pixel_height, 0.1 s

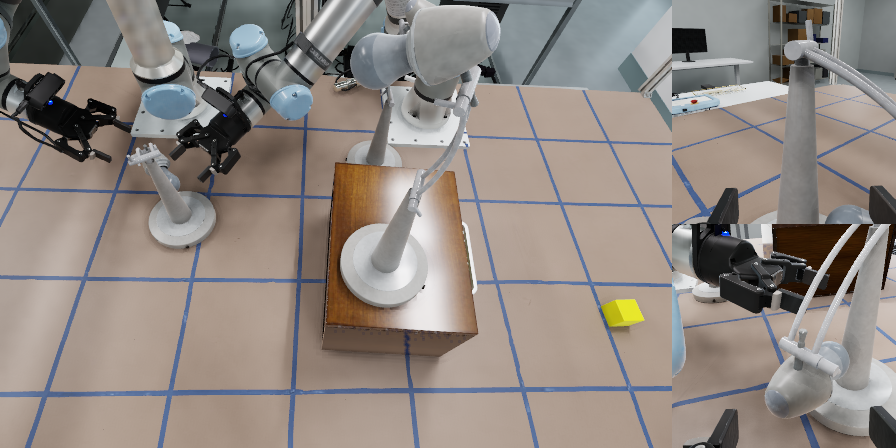R -455 684 586, 88 43 -20, -23 2 -97, 88. L -291 669 511, -61 20 -77, -78 -2 62, 87. Camera 825, 6 87 50, 100 -7 0

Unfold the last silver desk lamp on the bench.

R122147136502503500499 L184171152497500501501
